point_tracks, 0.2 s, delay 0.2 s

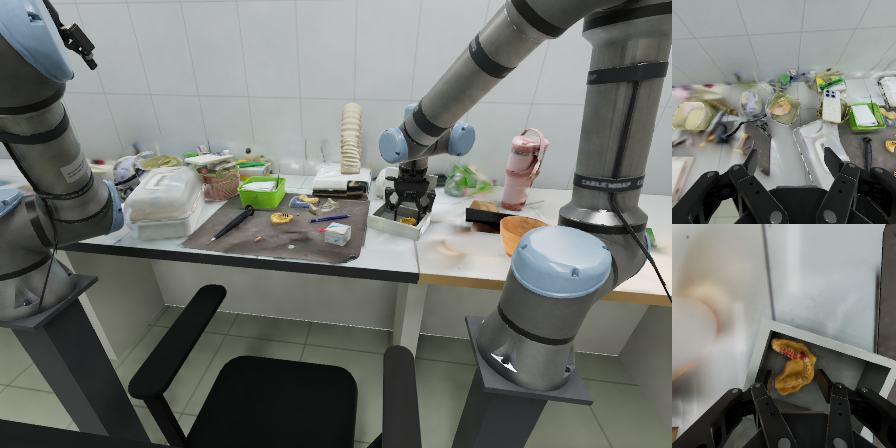R 209 -11 970, 0 88 48, -97 -11 20, 62. L -656 -400 839, 6 52 85, 99 11 -13, 88. Camera 484, 0 -87 -49
0: (411.1, 182.3, 0.912)
1: (420.9, 221.9, 0.962)
2: (392.6, 218.9, 0.978)
10: (40.7, 18.4, 0.736)
11: (98.2, 68.7, 0.832)
12: (61.1, 66.8, 0.846)

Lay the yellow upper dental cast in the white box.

0: (412.3, 166.6, 0.888)
1: (422.3, 208.0, 0.937)
2: (393.2, 205.2, 0.953)
